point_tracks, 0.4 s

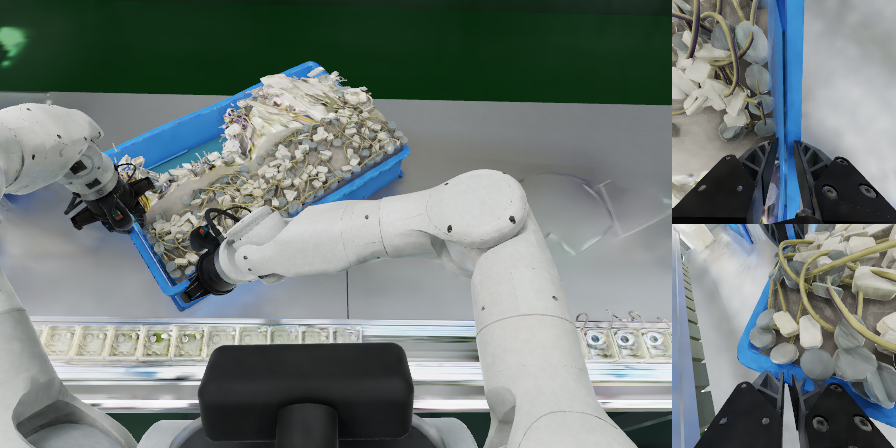R -259 119 845, -64 34 69, 51 -48 71, 0. L -394 4 883, 2 50 87, -81 52 -28, 16. Camera 850, 3 -55 -84
0: (227.8, 270.7, 0.762)
1: (193.4, 291.0, 0.838)
2: (201.2, 284.7, 0.852)
10: (106.6, 191.6, 0.779)
11: (126.1, 230.9, 0.878)
12: (143.1, 221.4, 0.888)

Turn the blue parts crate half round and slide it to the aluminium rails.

0: (217.5, 266.2, 0.760)
1: (183.2, 284.5, 0.837)
2: (191.4, 278.5, 0.851)
10: (76.5, 198.3, 0.778)
11: (95.9, 237.7, 0.875)
12: (112.7, 229.3, 0.886)
